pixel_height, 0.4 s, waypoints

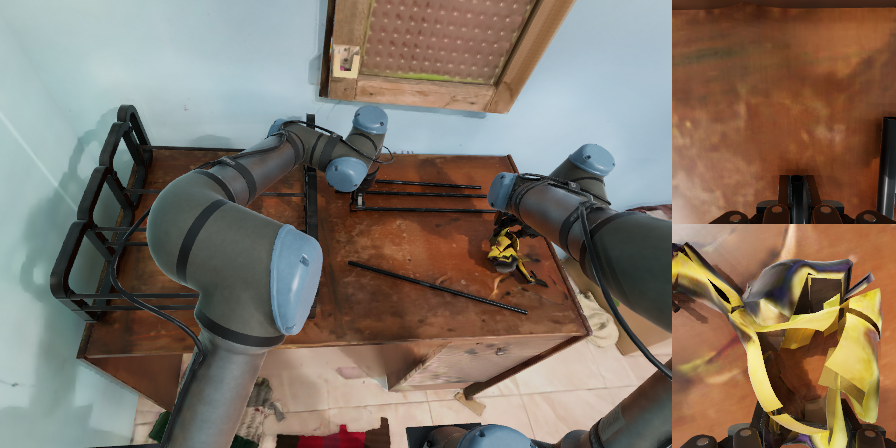R 536 801 544, -11 99 3, -96 -12 24, 47. L 135 840 638, 0 100 1, -5 -1 100, 10. Camera 856, 8 82 56, 99 -10 0

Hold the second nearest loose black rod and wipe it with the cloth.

R505235055500499500460 L354206019500500500490
